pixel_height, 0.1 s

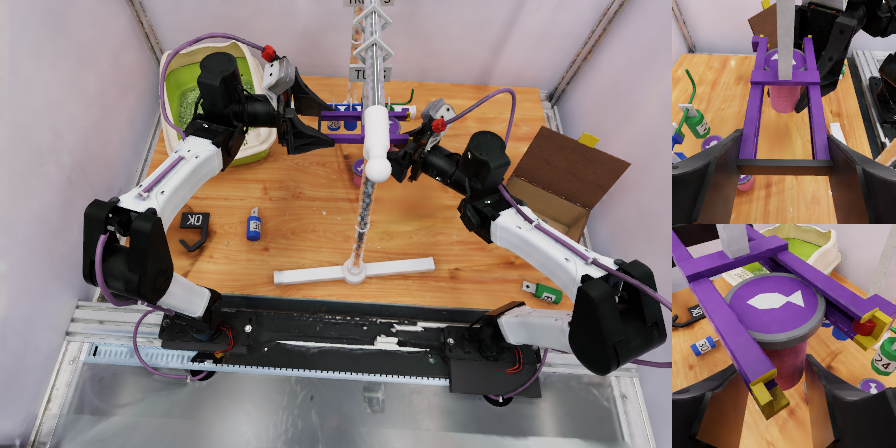R 103 644 501, -81 0 58, 58 -1 81, 39. L -6 588 505, 100 0 -1, -1 0 -100, 64. Camera 921, 1 89 46, 100 -1 0

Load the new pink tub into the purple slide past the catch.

R384146278500499499485 L329126332500500500484
